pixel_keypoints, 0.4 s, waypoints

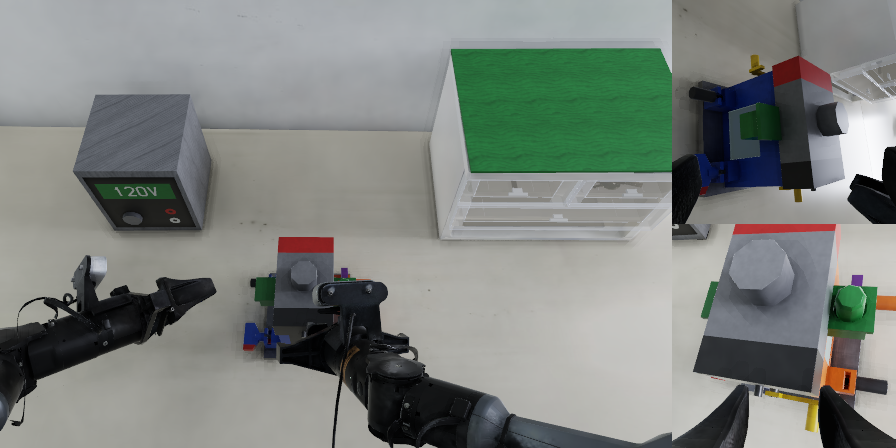R -12 142 722, -32 -11 94, 95 0 32, 36. L -196 100 717, 71 -23 66, 57 -36 -74, 99. Camera 865, 0 -51 -86

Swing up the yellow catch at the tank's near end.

R569721566501691535513688527 L263660500372592497337629502
